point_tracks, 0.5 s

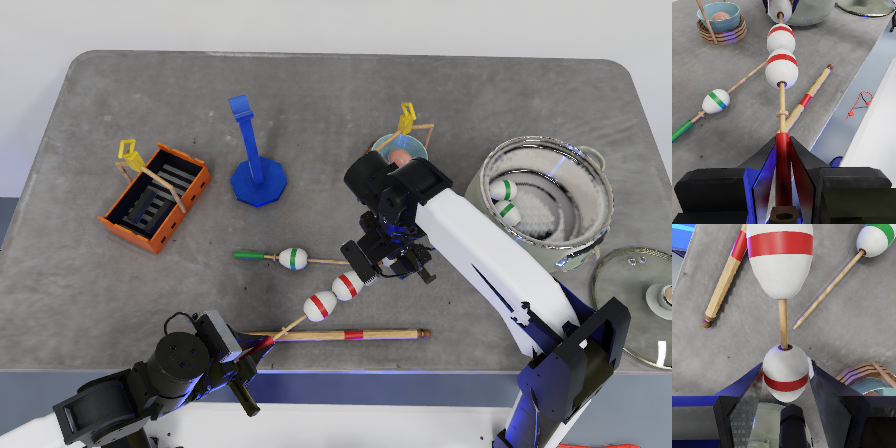R 94 46 772, 5 36 93, -55 -77 33, 41. L -110 184 713, 63 -14 77, 59 72 -35, 13. Camera 852, 2 -45 -89
0: (398.5, 225.8, 0.661)
1: (404.0, 266.7, 0.762)
2: (382.2, 237.5, 0.783)
10: (196.7, 374.9, 0.621)
11: (269.8, 353.5, 0.707)
12: (258.3, 336.0, 0.719)

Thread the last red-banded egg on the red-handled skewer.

0: (382.8, 236.9, 0.654)
1: (390.3, 275.4, 0.756)
2: (370.3, 248.0, 0.775)
10: (196.6, 374.7, 0.621)
11: (267.5, 350.0, 0.709)
12: (260.4, 339.2, 0.716)
